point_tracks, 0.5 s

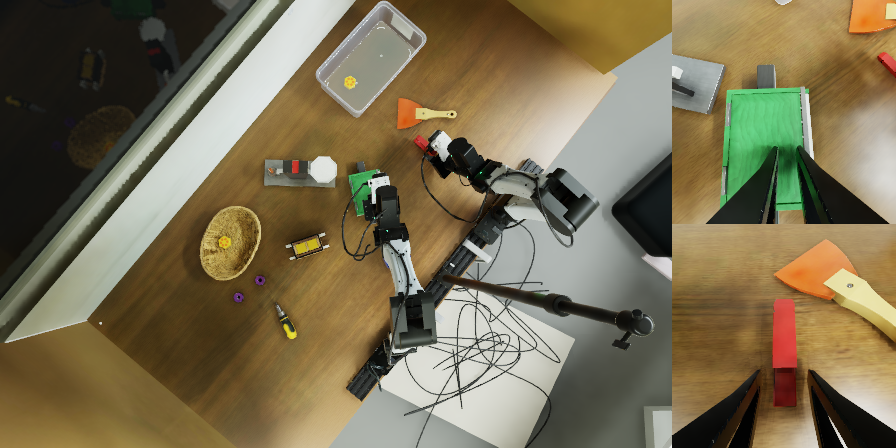R 297 -221 1417, -47 -39 79, 69 -73 5, 43. L 119 -90 1365, -12 -52 85, 98 -20 1, 17. Camera 1424, 0 -6 -100
0: (458.9, 163.6, 1.322)
1: (425.5, 159.7, 1.416)
2: (439.4, 145.0, 1.418)
10: (384.3, 214.1, 1.263)
11: (382.2, 192.5, 1.365)
12: (369.9, 195.0, 1.365)

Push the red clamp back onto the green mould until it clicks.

0: (459.3, 162.0, 1.306)
1: (429.9, 152.7, 1.399)
2: (434.3, 148.0, 1.400)
10: (383.3, 227.4, 1.232)
11: (386.4, 196.9, 1.321)
12: (360.6, 202.9, 1.320)
